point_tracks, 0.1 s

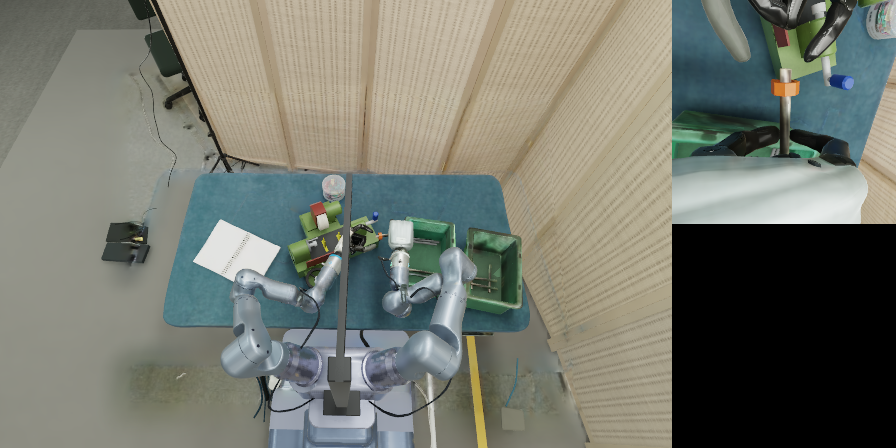R 203 38 1316, -3 16 99, -14 -98 15, 9, tips 1 107 99, -20 120 129, -26 79 87, -42 75 79, -59 69 78. L 126 50 1306, 99 -12 5, -12 -87 48, 46, tips 4 86 124, 21 127 146, 30 69 105, 44 68 91, 58 62 77. Camera 1407, -2 -48 -88
0: (400.4, 229.9, 1.198)
1: (394.4, 238.7, 1.314)
2: (393.1, 230.7, 1.319)
3: (0.001, 0.107, 0.099)
4: (-0.020, 0.120, 0.129)
5: (-0.026, 0.079, 0.087)
6: (-0.042, 0.075, 0.079)
7: (-0.059, 0.069, 0.078)
10: (337.9, 242.3, 1.300)
11: (370.4, 229.9, 1.322)
12: (373.6, 246.7, 1.290)
13: (0.004, 0.086, 0.124)
14: (0.021, 0.127, 0.146)
15: (0.030, 0.069, 0.105)
16: (0.044, 0.068, 0.091)
17: (0.058, 0.062, 0.077)

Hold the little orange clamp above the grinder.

0: (402.4, 230.2, 1.195)
1: (396.0, 237.6, 1.313)
2: (395.2, 232.0, 1.315)
10: (340.2, 242.0, 1.301)
11: (372.5, 228.8, 1.324)
12: (376.1, 247.5, 1.288)
14: (0.021, 0.126, 0.146)
